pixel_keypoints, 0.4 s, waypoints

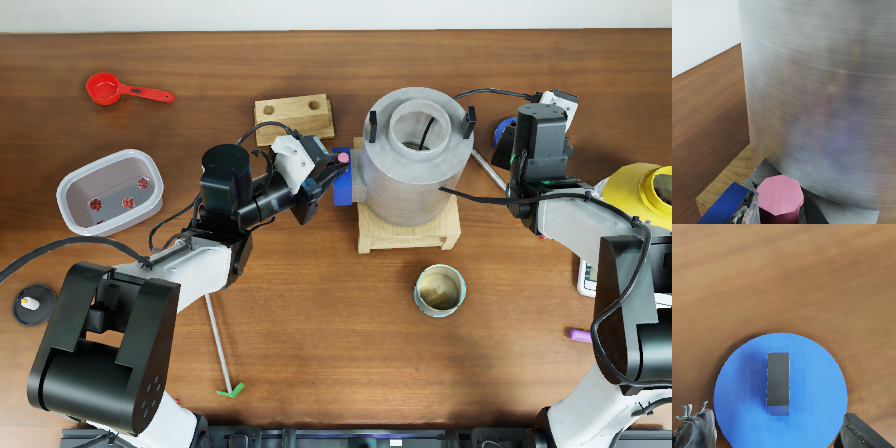R 312 -143 907, 27 -48 83, 94 34 -11, 37. L 4 -87 811, 82 -42 39, 55 78 -32, 15. Camera 898, -1 -35 -94

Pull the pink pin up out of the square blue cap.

R693412500673359500709378500 L420447420502389406494372399
